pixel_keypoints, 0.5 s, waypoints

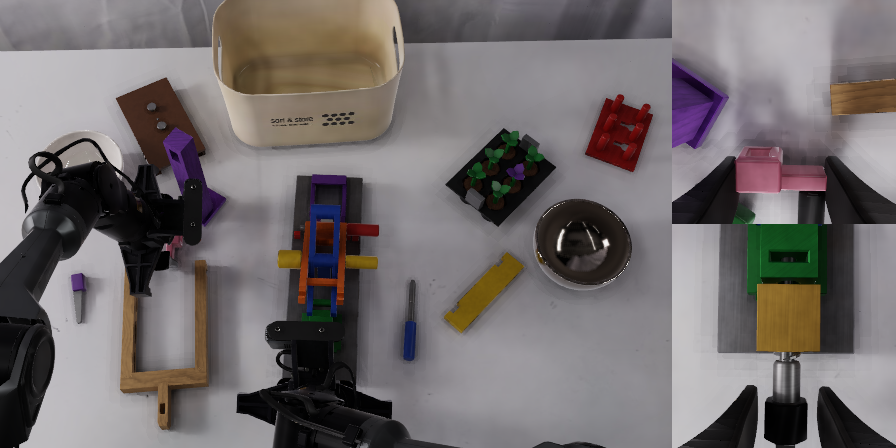R -22 199 922, 2 9 100, 100 4 -2, 32. L -219 26 1049, 21 27 94, 0 96 -27, 45. Camera 968, 0 -45 -89

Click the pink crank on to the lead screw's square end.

R490772451466752456517760456 L269475428315520444316496431
